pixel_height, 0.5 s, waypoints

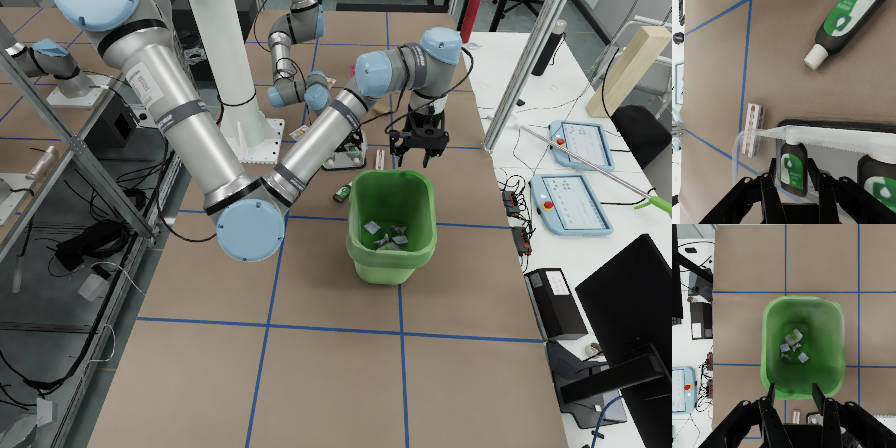R 192 647 636, 0 100 -1, -100 0 6, 61. L 65 989 1037, 47 88 4, -88 47 -8, 51. Camera 1021, -1 82 57, 100 1 0

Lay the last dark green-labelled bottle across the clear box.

R412163374500500500499 L356119193500500500498
